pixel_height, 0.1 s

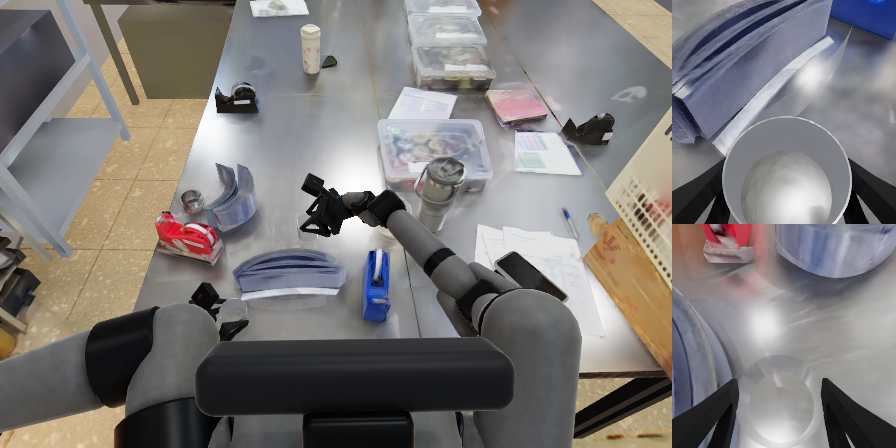R -56 741 645, -76 62 18, 23 1 97, 52. L -205 797 416, 70 43 56, 63 -3 -77, 61. Camera 851, 2 76 65, 100 -2 0

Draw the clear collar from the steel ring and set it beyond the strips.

R309218104501506500489 L232304066504496498459
